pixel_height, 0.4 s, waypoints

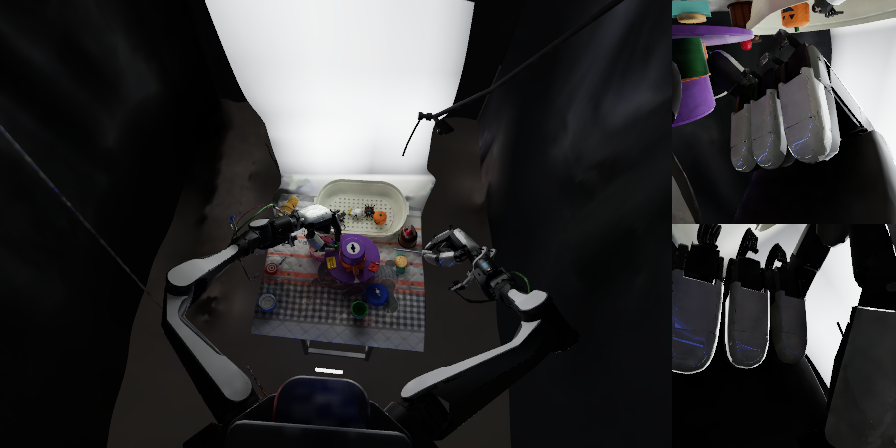R 284 1053 536, -98 11 19, -21 -25 -94, 14, tips 36 90 69, 38 50 74, 22 74 7, 37 72 -7, 50 71 -23. L 6 1072 575, 71 50 -50, 58 -1 82, 19, tips 25 -93 77, 25 -47 78, 19 -76 9, 34 -74 0, 49 -77 -18. Camera 1162, 1 86 52, 100 -1 0

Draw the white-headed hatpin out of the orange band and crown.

R430253110500500499486t500500500 L334245090500497500481t500500500i500500500
